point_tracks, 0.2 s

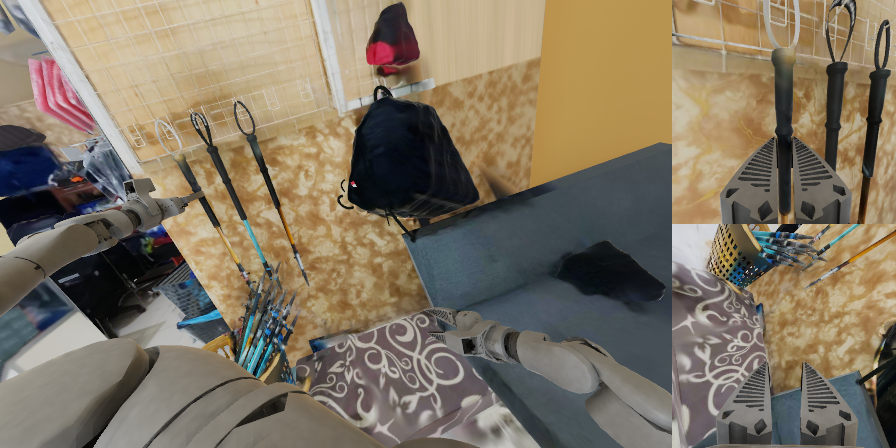R 307 316 658, -30 23 93, -7 -97 22, 59. L -522 -109 770, 13 -39 91, 96 -19 -22, 24. Base. Head 35 27. Camera 1152, -26 -89 -38
0: (464.2, 331.5, 0.547)
1: (433.5, 335.4, 0.650)
2: (429.3, 309.0, 0.667)
10: (169.6, 204.7, 0.661)
11: (202.2, 193.8, 0.766)
12: (192.7, 196.3, 0.775)
base: (0.000, 0.000, 0.000)
head: (0.612, 0.478)

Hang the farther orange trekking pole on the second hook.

0: (464.2, 331.6, 0.547)
1: (433.5, 335.6, 0.650)
2: (429.3, 308.7, 0.667)
10: (170.2, 205.1, 0.662)
11: (200.0, 194.8, 0.769)
12: (195.7, 195.9, 0.774)
head: (0.612, 0.477)
